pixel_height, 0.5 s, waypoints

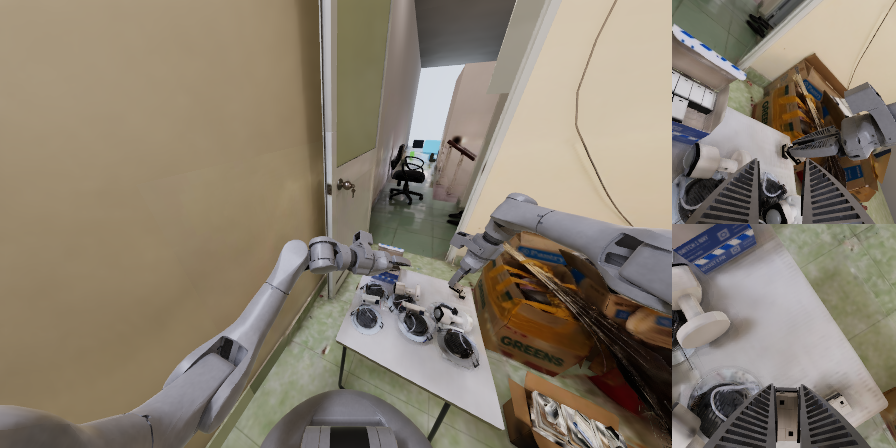R 474 590 540, -13 98 14, 84 3 53, 21. L 234 467 503, 81 46 36, 58 -74 -35, 41. Base. Camera 686, 0 50 86, 100 1 0

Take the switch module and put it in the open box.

R440272161499531560487 L402266218478506476501 B500500500
